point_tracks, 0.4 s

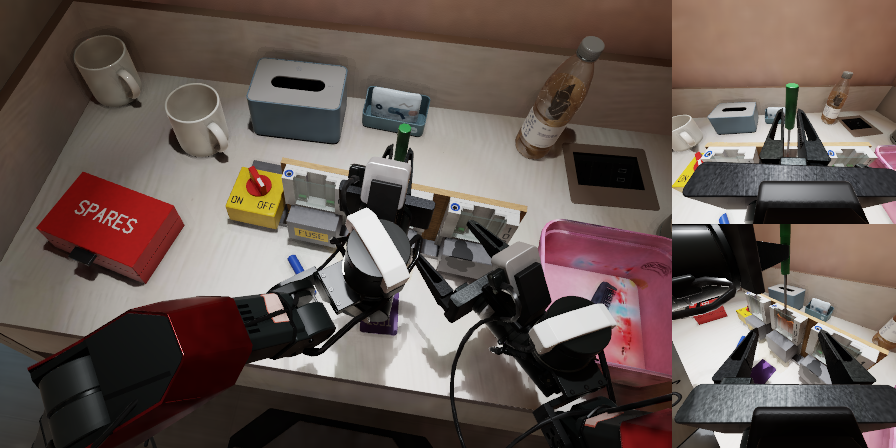R 138 24 605, -52 -71 49, 86 -44 26, 75. L 75 -82 582, 26 -86 44, 97 22 -14, 14. Camera 692, 0 -51 -86
0: (517.4, 322.7, 0.547)
1: (417.5, 261.8, 0.592)
2: (479.7, 226.3, 0.617)
10: (377.8, 244.2, 0.529)
11: (414.3, 156.9, 0.579)
12: (386.1, 151.2, 0.584)

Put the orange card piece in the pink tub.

0: (517.5, 322.7, 0.547)
1: (417.1, 262.1, 0.592)
2: (480.0, 226.1, 0.617)
10: (376.6, 250.2, 0.541)
11: (406.8, 163.3, 0.593)
12: (390.4, 159.9, 0.595)
